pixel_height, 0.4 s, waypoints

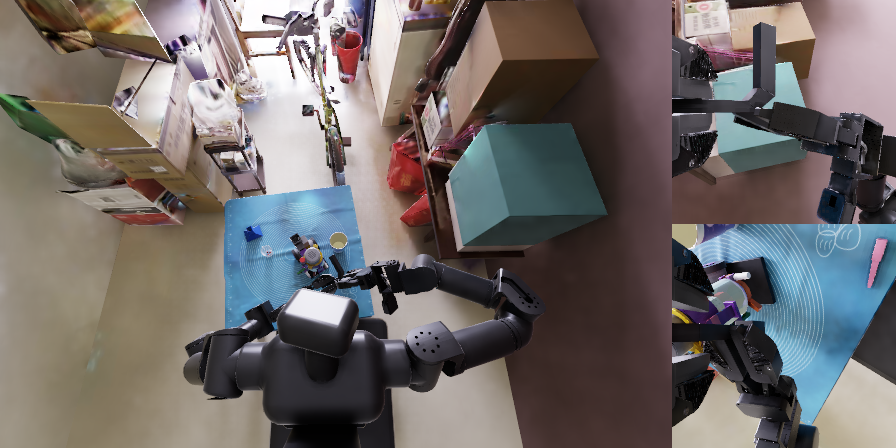R 16 1064 179, -65 75 9, -67 -52 -53, 38. L -21 1107 175, 85 -23 47, 51 20 -84, 12. Camera 1341, -1 94 35, 100 1 0

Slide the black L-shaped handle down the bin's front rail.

R339279260500500500501 L333282235500500500488
